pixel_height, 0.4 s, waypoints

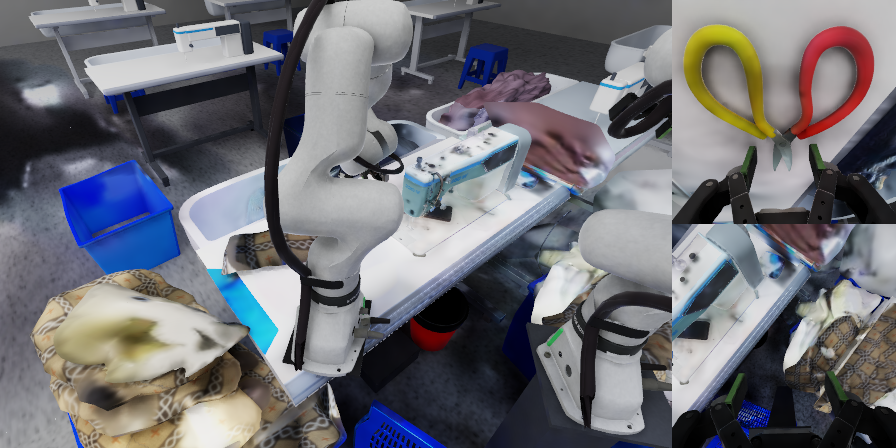R 667 362 753, 9 89 44, 98 0 -20, 86. L 136 725 1102, 23 93 28, -77 0 64, 60. Camera 739, 0 64 77, 100 0 0

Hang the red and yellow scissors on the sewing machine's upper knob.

L373183013501502499499
